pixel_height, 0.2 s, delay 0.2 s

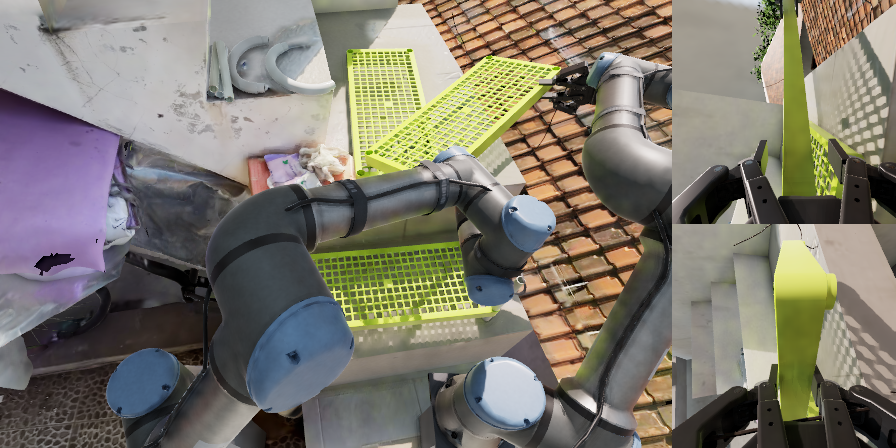R 530 630 860, -91 24 34, 20 97 -14, 32. L 287 638 587, 10 11 99, 18 98 -13, 60. Camera 1019, 0 82 57, 100 0 0

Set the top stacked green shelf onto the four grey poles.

R542089388500500500469 L466167379500499499501
